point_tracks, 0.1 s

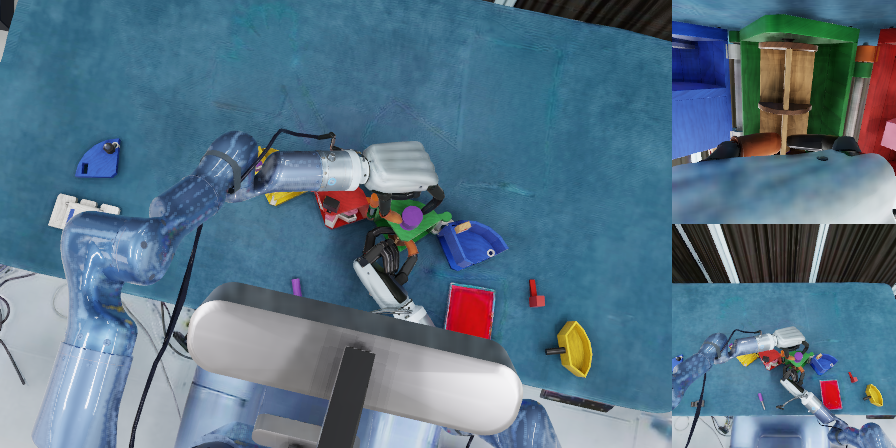R 113 10 1024, 50 -85 17, -87 -48 14, 3, tips 5 105 99, -7 112 129, -13 79 74, -29 85 66, -47 88 59. L 117 -14 953, 20 75 63, 95 -29 5, 32, tips -2 100 115, 15 131 135, 23 76 92, 36 81 76, 55 87 71. Camera 1103, 0 -18 -98
0: (368.2, 291.9, 1.004)
1: (408.9, 233.4, 1.022)
2: (396.7, 226.8, 1.026)
3: (0.005, 0.105, 0.099)
4: (-0.007, 0.112, 0.129)
5: (-0.013, 0.079, 0.074)
6: (-0.029, 0.085, 0.066)
7: (-0.047, 0.088, 0.059)
10: (400.6, 152.5, 0.877)
11: (426.2, 210.3, 0.954)
12: (395.1, 220.0, 0.952)
13: (-0.002, 0.100, 0.115)
14: (0.015, 0.131, 0.135)
15: (0.023, 0.076, 0.092)
16: (0.036, 0.081, 0.076)
17: (0.055, 0.087, 0.071)

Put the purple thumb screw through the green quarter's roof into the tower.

0: (368.4, 291.9, 1.004)
1: (408.2, 232.8, 1.023)
2: (397.7, 227.1, 1.025)
3: (0.005, 0.105, 0.100)
4: (-0.007, 0.113, 0.129)
10: (399.5, 153.4, 0.883)
11: (415.6, 213.9, 0.959)
12: (403.7, 217.6, 0.958)
14: (0.015, 0.130, 0.135)
15: (0.023, 0.076, 0.091)
